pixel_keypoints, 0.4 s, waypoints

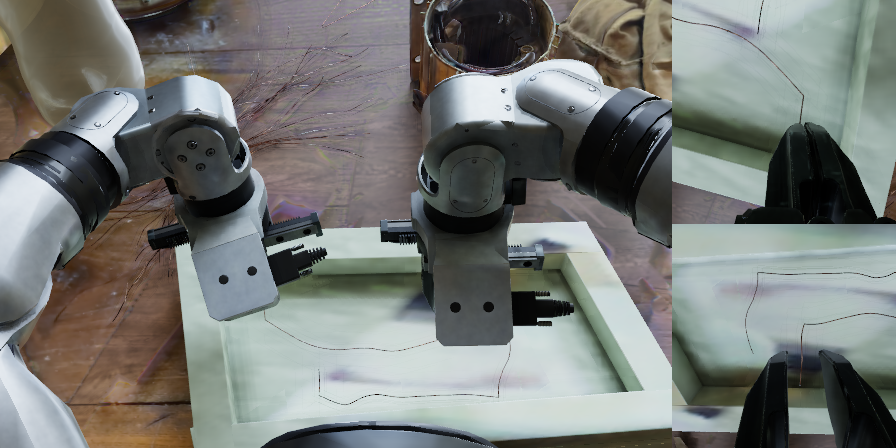R 88 59 632, 7 63 77, -100 4 6, 18. L -61 54 672, 16 69 71, -97 25 -2, 0. Camera 712, -6 -47 -88

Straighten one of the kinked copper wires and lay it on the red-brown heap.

R627463503649621501592625502 L382434499410604499434596498
